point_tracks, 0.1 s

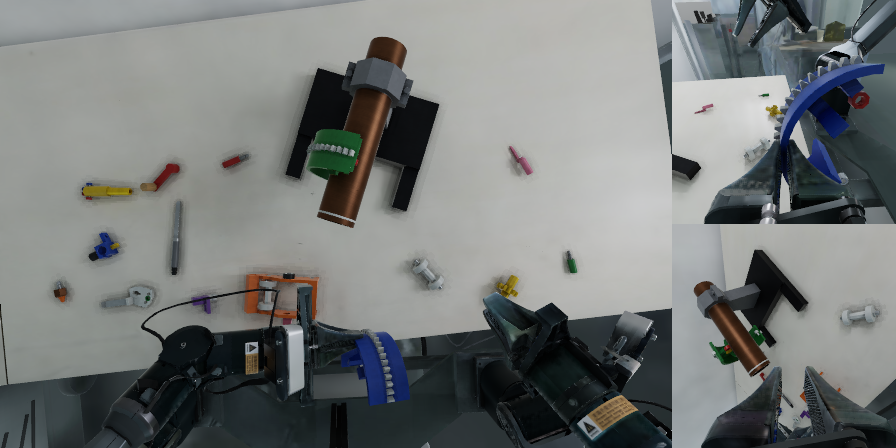R 203 108 431, -35 -54 77, 26 73 63, 22. L 25 168 501, 97 -2 25, 3 100 -2, 6. Camera 696, -1 -2 -100
0: (582.7, 398.0, 0.339)
1: (497.5, 300.0, 0.418)
2: (496.2, 318.8, 0.444)
10: (269.8, 348.1, 0.471)
11: (353.2, 347.8, 0.501)
12: (352.7, 329.7, 0.501)

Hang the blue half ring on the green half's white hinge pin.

0: (601.2, 403.6, 0.319)
1: (516.0, 291.6, 0.387)
2: (512.7, 308.4, 0.417)
10: (282.2, 341.1, 0.465)
11: (366.8, 340.4, 0.491)
12: (366.9, 326.9, 0.489)
